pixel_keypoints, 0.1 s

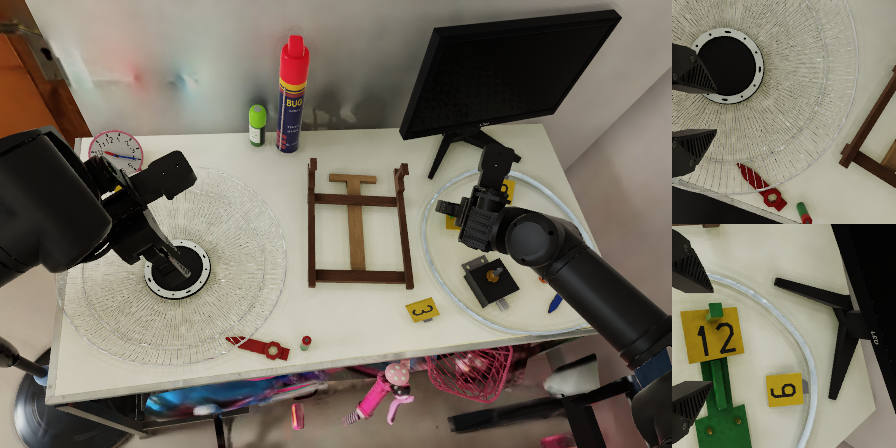R 278 -22 979, 12 -6 99, 96 26 -10, 83. L -261 67 752, 8 42 90, 55 74 -40, 35. Camera 893, 14 -46 -87

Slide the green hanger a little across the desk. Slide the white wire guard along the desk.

R639485507603477506655491506 L287505500333563505319530500
